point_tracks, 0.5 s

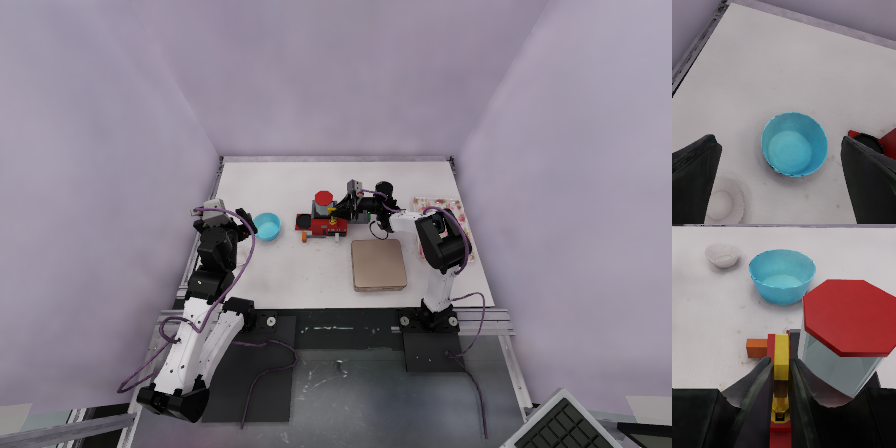R -10 -45 936, -100 0 5, 3 -86 51, 8. L -311 -16 793, -21 -74 64, 96 -28 -1, 86. Camera 945, 1 -51 -86
0: (366.6, 211.2, 0.930)
1: (333.1, 214.7, 0.929)
2: (333.3, 208.2, 0.943)
10: (232.5, 250.5, 0.717)
11: (250.7, 213.9, 0.793)
12: (217.5, 223.8, 0.794)

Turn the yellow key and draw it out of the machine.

0: (368.5, 202.2, 0.879)
1: (333.1, 205.4, 0.881)
2: (333.2, 200.7, 0.892)
10: (232.5, 250.5, 0.717)
11: (250.7, 213.9, 0.793)
12: (217.5, 223.7, 0.794)
